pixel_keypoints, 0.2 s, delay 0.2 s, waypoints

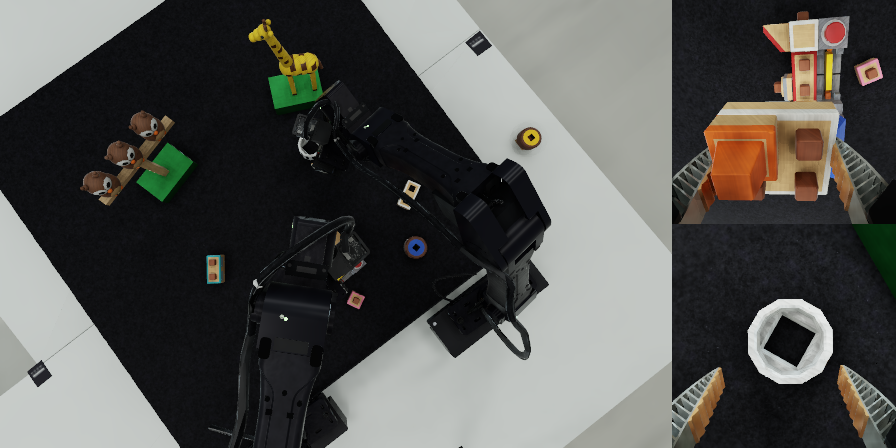R -31 -171 798, -46 -4 89, 27 -96 10, 77. L -39 82 619, 1 -5 100, 62 78 4, 63. Camera 833, 0 -6 -100

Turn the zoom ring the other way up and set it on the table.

R508370490476410488487354487 L498596530510602520488562528
